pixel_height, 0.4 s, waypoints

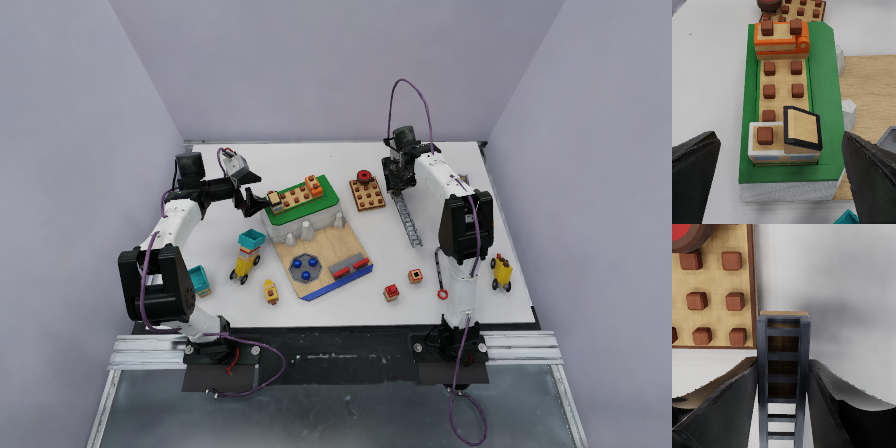R 200 868 658, -11 89 44, 98 1 22, 31. L -194 750 558, 87 25 43, 44 1 -90, 88. Camera 950, 1 86 51, 100 -1 0

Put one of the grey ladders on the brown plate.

R387187089503501499486 L263190199500500500499
